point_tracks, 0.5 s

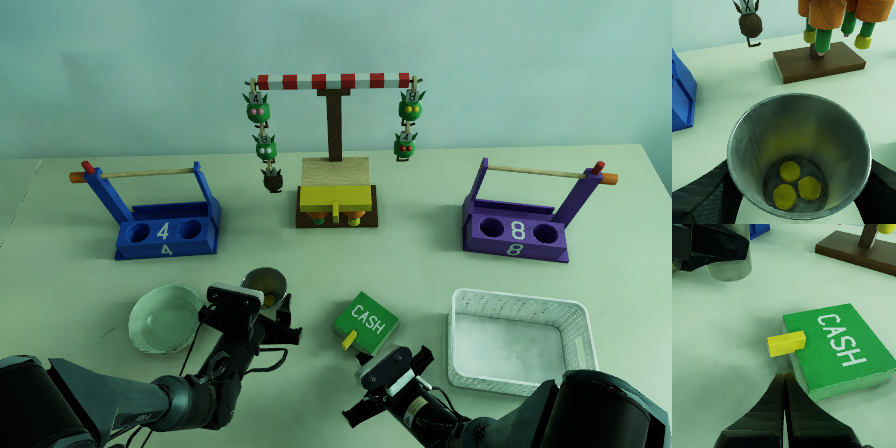R 46 225 724, -51 -26 82, 80 -51 33, 0. L -119 125 746, 21 -46 86, 97 19 -14, 71. Camera 766, -2 -56 -83
0: (411.4, 404.7, 0.625)
1: (359.3, 365.0, 0.721)
2: (368.8, 357.6, 0.727)
10: (236.5, 347.1, 0.643)
11: (291.1, 303.6, 0.740)
12: (240.2, 291.9, 0.753)

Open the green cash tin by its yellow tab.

0: (413.7, 406.5, 0.625)
1: (360.9, 367.6, 0.720)
2: (370.2, 360.0, 0.727)
10: (236.6, 345.3, 0.640)
11: (285.8, 299.5, 0.738)
12: (245.1, 290.8, 0.748)
